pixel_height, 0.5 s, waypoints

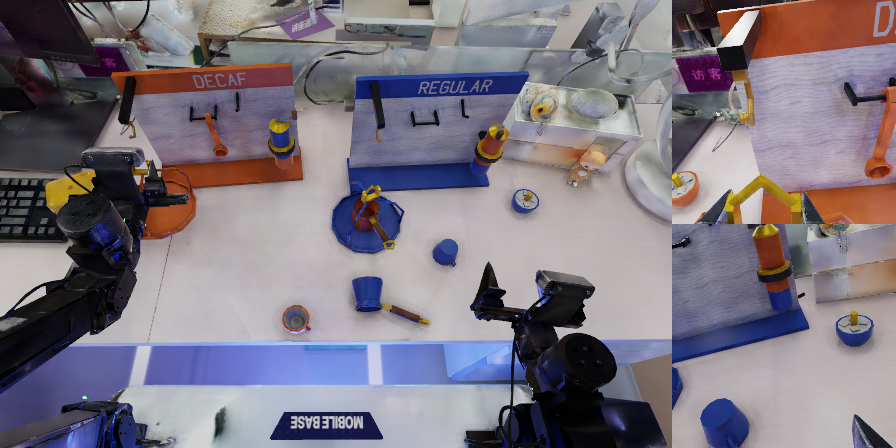R 302 590 237, 2 20 98, 98 20 -6, 87. L -311 534 399, -11 16 98, 99 10 9, 33. Camera 716, 2 88 48, 100 -2 0

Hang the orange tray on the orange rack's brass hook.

R515274126 L131155202520497492485
